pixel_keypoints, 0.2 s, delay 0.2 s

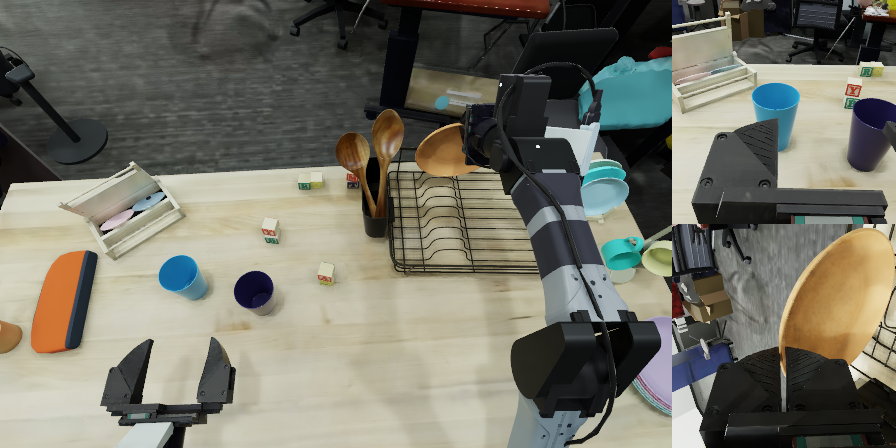R 257 -192 716, 1 -42 91, 4 91 42, 3. L -246 191 578, -3 -87 50, 100 -3 1, 93. Camera 777, 0 -47 -88

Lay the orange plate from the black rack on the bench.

R665412327630384363636396358 L329813500
